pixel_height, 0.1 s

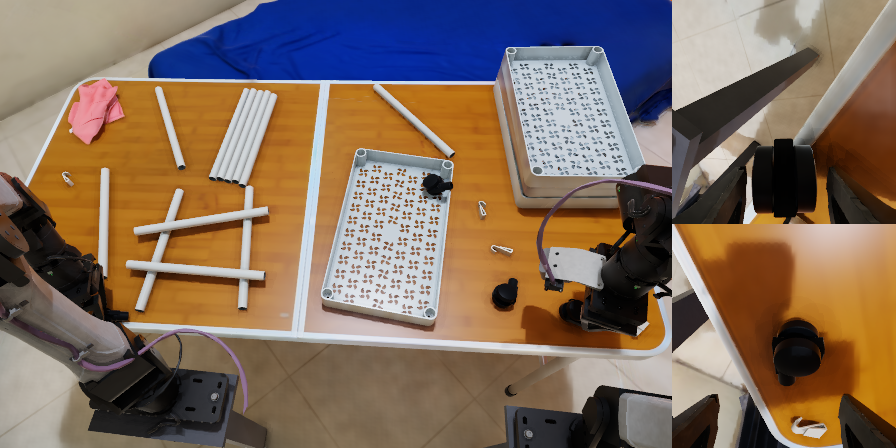R 348 652 222, -1 100 -4, 37 4 93, 62. L -432 700 236, 15 93 -35, -36 38 85, 41. Camera 731, -4 87 50, 100 5 0

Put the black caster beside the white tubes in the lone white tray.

R582307042503493500501 L099315030500500500494
